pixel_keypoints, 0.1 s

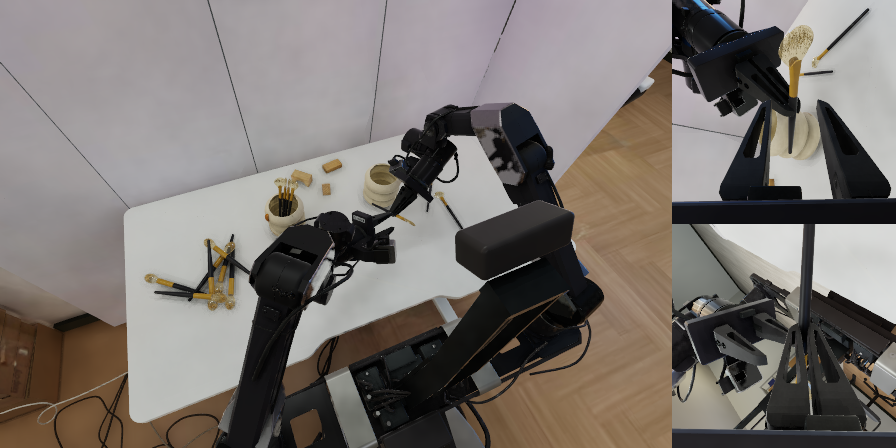R 142 -32 795, -60 79 15, 70 42 57, 7. L 119 -2 756, 78 -39 48, 17 88 44, 35. Camera 802, 0 -55 -83

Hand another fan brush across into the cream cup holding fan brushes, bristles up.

R590420500556477503561483497 L513531500554516501551481497
